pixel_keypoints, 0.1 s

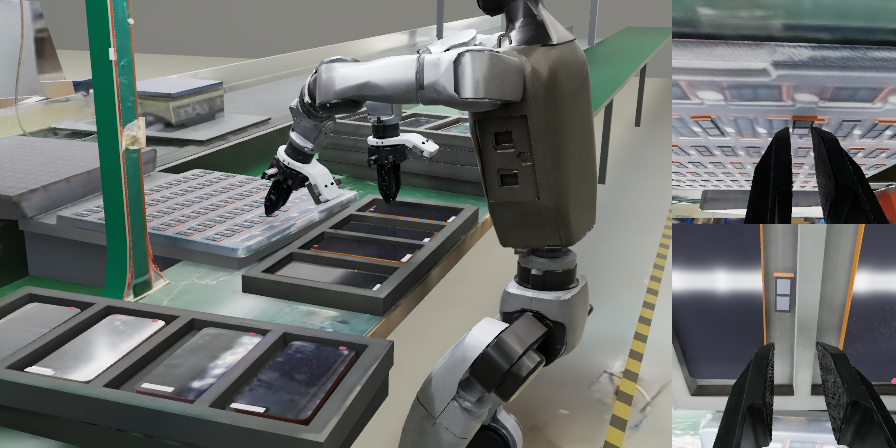R 98 -50 1489, 9 96 26, -40 27 -87, 25. L -106 -23 1410, -43 78 45, -46 24 -85, 12. Camera 451, 0 -96 -29

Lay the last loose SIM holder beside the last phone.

R533358488527450498516461494 L476384480456487478464481474
